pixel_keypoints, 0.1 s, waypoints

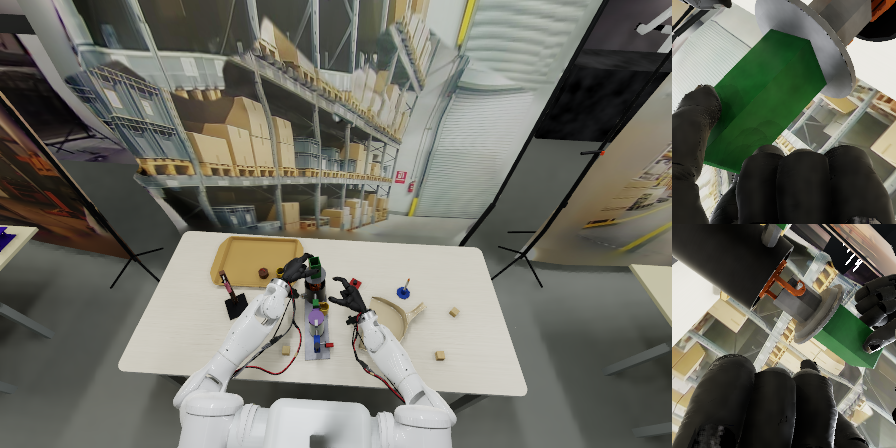R -13 269 1192, -94 -32 -11, -19 77 -62, 69, tips -12 -95 211, 0 -181 206, -3 -123 128, 10 -123 116, 29 -121 107. L -86 168 1179, 94 -7 34, -28 -72 64, 39, tips -10 120 223, -8 166 206, -14 122 126, 0 125 114, 14 123 106. Camera 1255, 3 -66 -75

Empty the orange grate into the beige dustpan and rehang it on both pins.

R520608508497577513491608505t500500500i500500500 L447556461477543460479558466t500500500
